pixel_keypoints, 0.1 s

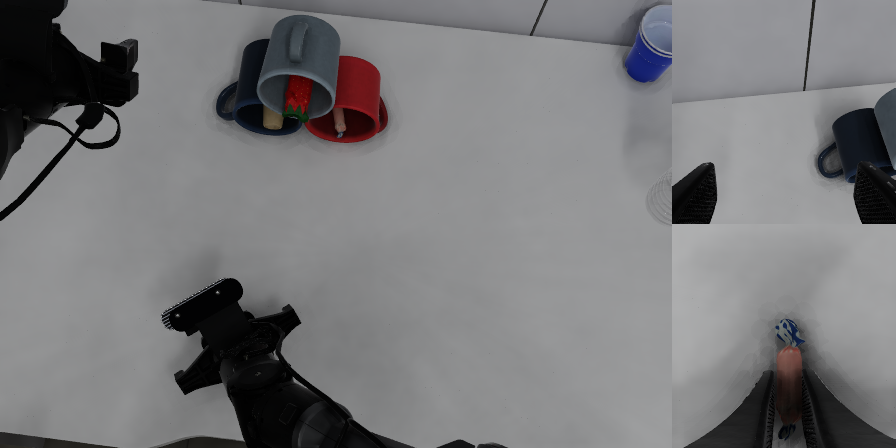R -128 120 867, -31 -19 93, 85 -50 17, 13. L -230 -168 692, 17 -50 85, 97 21 -7, 70. Camera 874, 0 -33 -95

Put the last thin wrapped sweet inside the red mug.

R408703449380652457396638454 L189299500304248500209218500
